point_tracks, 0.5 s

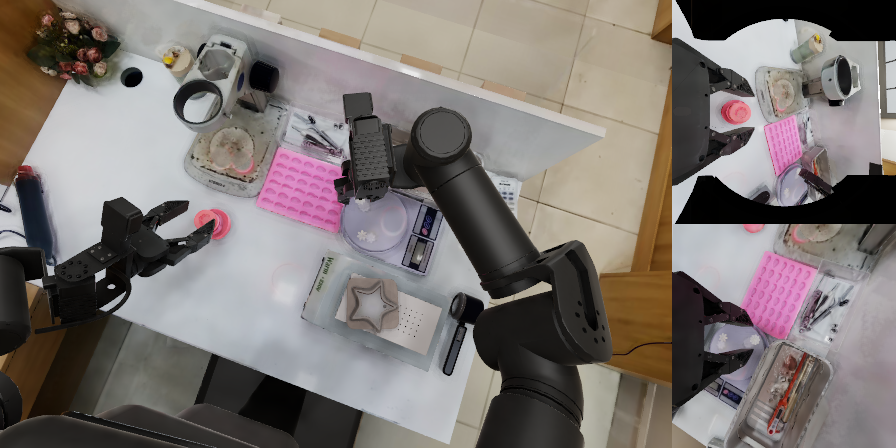R 54 -58 729, 0 17 99, 99 -10 2, 45. L -269 -17 687, 40 -45 80, 82 56 -10, 61. Camera 780, 0 -17 -99
0: (367.2, 179.0, 0.611)
1: (346.4, 197.6, 0.729)
2: (377.5, 194.5, 0.730)
10: (147.9, 246.5, 0.591)
11: (215.0, 227.2, 0.683)
12: (182.4, 204.0, 0.691)

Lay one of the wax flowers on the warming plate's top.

0: (365.7, 183.1, 0.638)
1: (347.3, 200.1, 0.756)
2: (373.5, 197.9, 0.757)
10: (147.9, 246.5, 0.591)
11: (215.1, 227.1, 0.683)
12: (182.3, 203.9, 0.690)
